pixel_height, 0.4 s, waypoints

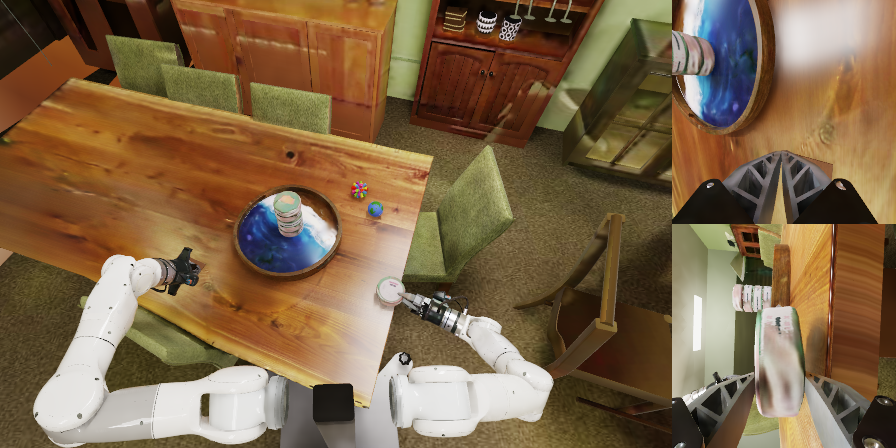R 203 1219 509, -87 7 49, 9 100 2, 34. L -467 1059 537, 21 86 47, -35 51 -78, 0. Camera 1259, -2 83 56, 100 2 0

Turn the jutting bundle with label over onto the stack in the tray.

R382274118552498464466 L197271199
